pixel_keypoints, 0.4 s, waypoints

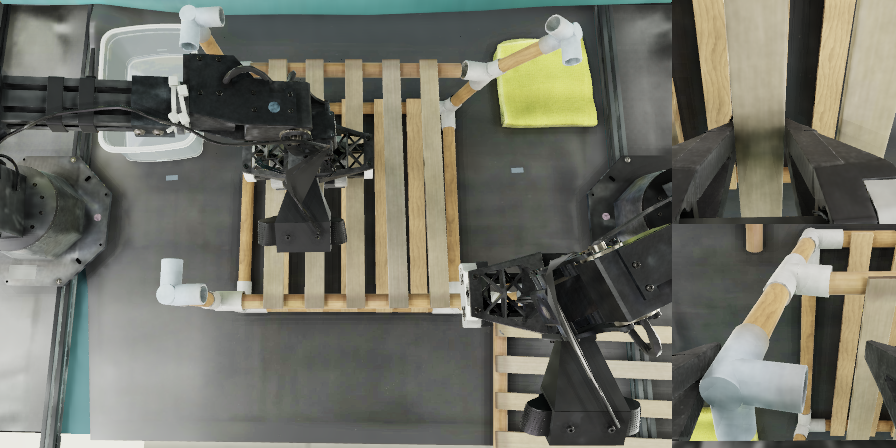R 196 78 556, 4 19 98, -100 1 3, 78. L -28 -62 686, 4 20 98, -100 2 4, 21. Camera 811, -2 -20 -98

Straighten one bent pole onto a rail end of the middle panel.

R727595493728607496636608494 L472385507471432505486432507
